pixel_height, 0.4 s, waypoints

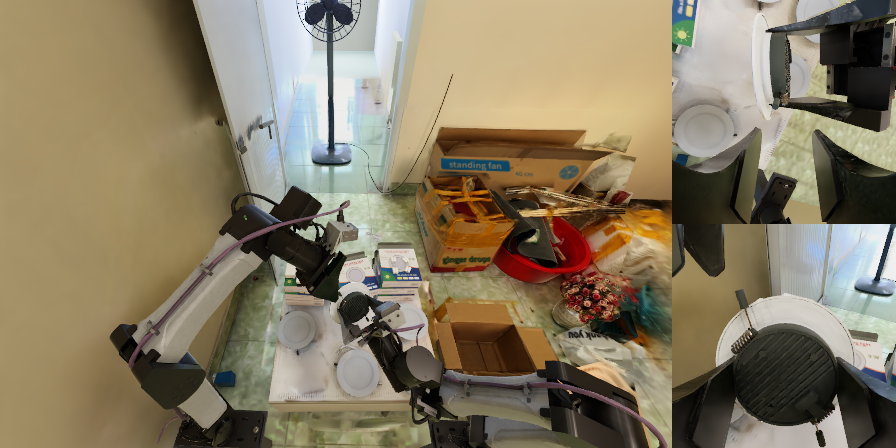R 43 604 304, -49 -17 86, 87 3 50, 75. L -13 524 303, 66 75 2, 42 -35 -84, 43. Camera 837, 0 72 69, 100 0 0

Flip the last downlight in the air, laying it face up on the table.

R354305235500500501487 L337294260485500512499
